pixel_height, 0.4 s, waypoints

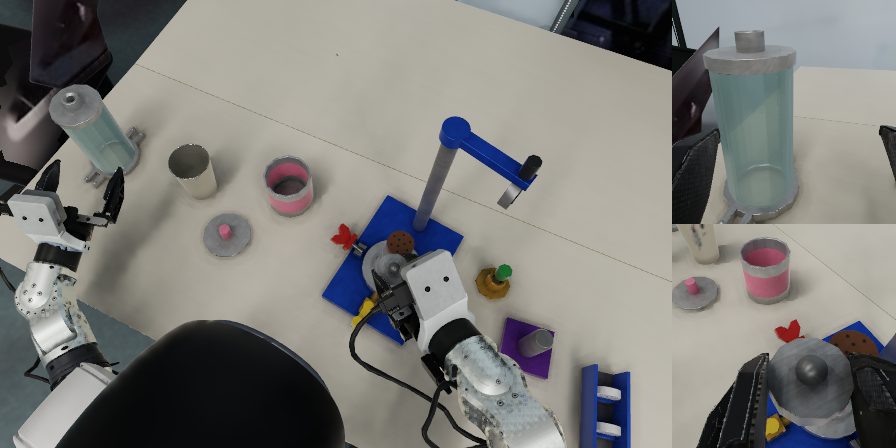R 66 538 180, -43 44 79, 88 0 48, 38. L -338 586 335, 14 -9 99, 99 -1 -15, 82. Camera 697, 0 92 40, 100 0 0

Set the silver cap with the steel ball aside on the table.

R394299131500500500493 L126190116489532492487
